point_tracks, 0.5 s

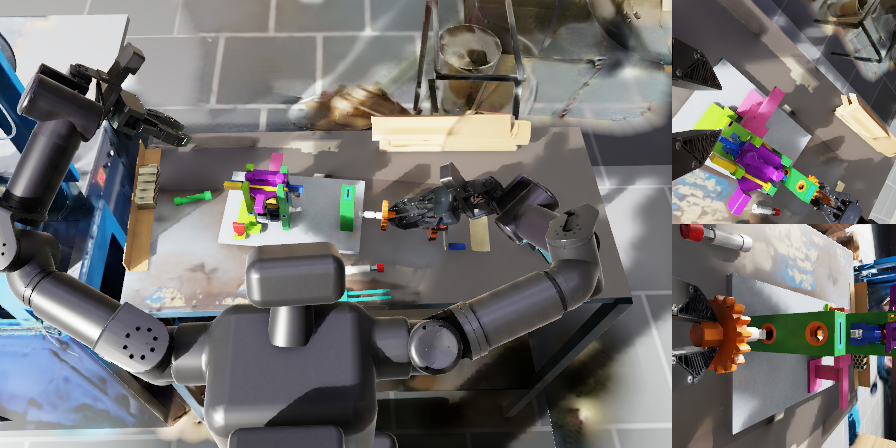R 143 -19 1431, -86 19 47, 10 -85 52, 22. L -337 -195 1276, 64 24 73, 46 64 -62, 35. Camera 1276, 0 -52 -85
0: (440.5, 206.5, 1.374)
1: (393.9, 223.7, 1.421)
2: (394.7, 209.3, 1.442)
10: (132.9, 114.5, 1.189)
11: (185.9, 142.0, 1.259)
12: (178.4, 128.2, 1.293)

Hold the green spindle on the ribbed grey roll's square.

0: (438.8, 207.5, 1.378)
1: (392.5, 222.5, 1.427)
2: (393.1, 212.6, 1.442)
10: (137.4, 113.7, 1.234)
11: (179.7, 148.5, 1.314)
12: (173.7, 133.7, 1.345)
